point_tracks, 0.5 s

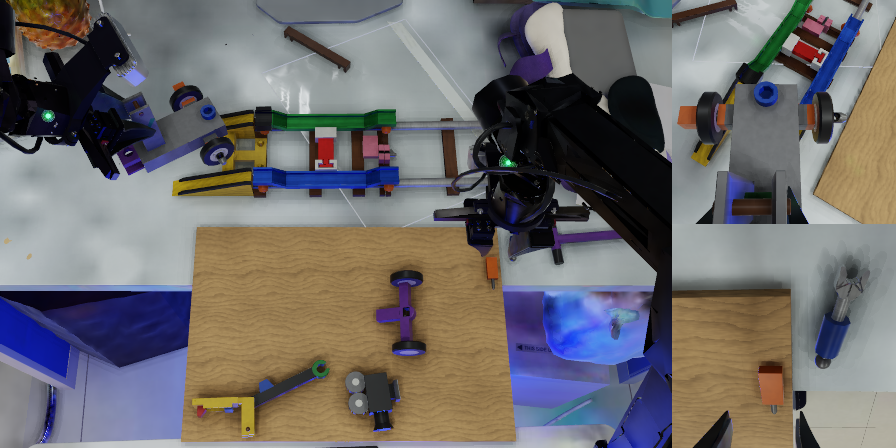R 193 30 861, -2 52 85, 100 0 2, 27. L -209 -111 777, 64 -2 77, 50 77 -40, 22. Camera 855, 1 -37 -93
0: (520.8, 193.1, 0.759)
1: (477.7, 249.4, 0.861)
2: (516.8, 249.4, 0.862)
10: (35.3, 109.3, 0.685)
11: (149.7, 135.1, 0.769)
12: (134.4, 107.4, 0.786)

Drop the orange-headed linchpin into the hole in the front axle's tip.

0: (516.5, 202.5, 0.773)
1: (477.3, 256.9, 0.875)
2: (512.1, 256.8, 0.876)
10: (35.0, 109.4, 0.685)
11: (145.4, 127.8, 0.774)
12: (138.1, 114.6, 0.782)
